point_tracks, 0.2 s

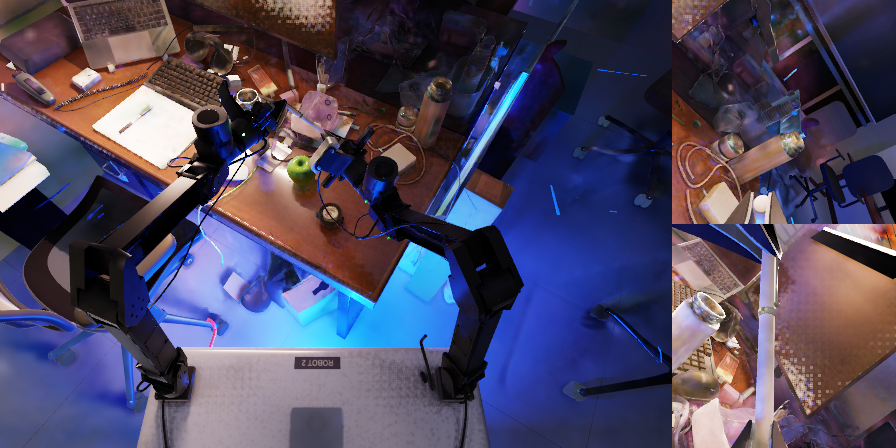R -20 -198 835, -59 -75 30, 60 -65 -46, 8. L -116 -252 794, 60 -66 45, 50 -13 -86, 8. Camera 872, 2 -50 -87
0: (359.7, 173.6, 0.799)
1: (323.2, 140.0, 0.841)
2: (330.7, 130.4, 0.828)
10: (240.9, 136.7, 0.740)
11: (283.8, 102.5, 0.782)
12: (278.8, 107.8, 0.806)

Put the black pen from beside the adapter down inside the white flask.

0: (359.7, 173.6, 0.799)
1: (324.3, 138.6, 0.839)
2: (329.6, 131.8, 0.830)
10: (240.9, 136.7, 0.740)
11: (283.1, 103.2, 0.786)
12: (279.5, 107.1, 0.803)
